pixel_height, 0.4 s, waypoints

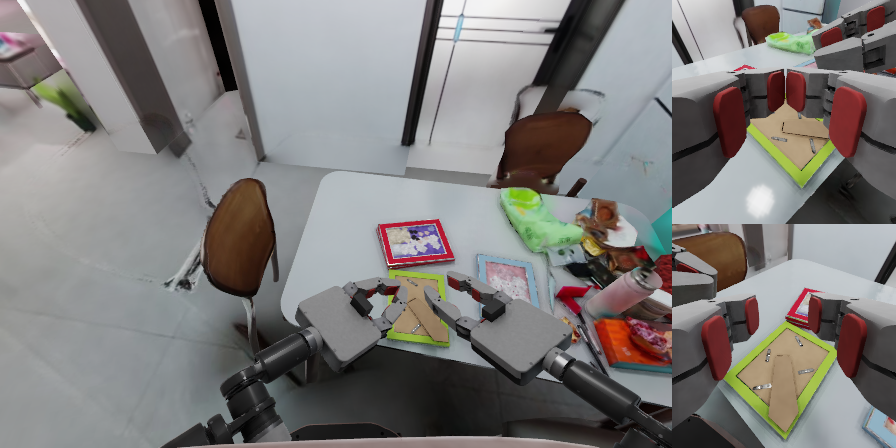R 240 700 366, -47 44 77, 86 2 51, 58. L 144 701 358, 73 38 57, 61 2 -79, 12. Base. Camera 898, -1 78 62, 100 1 0

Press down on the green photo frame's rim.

R437291170500500501498 L398295169500500500500 B500500500
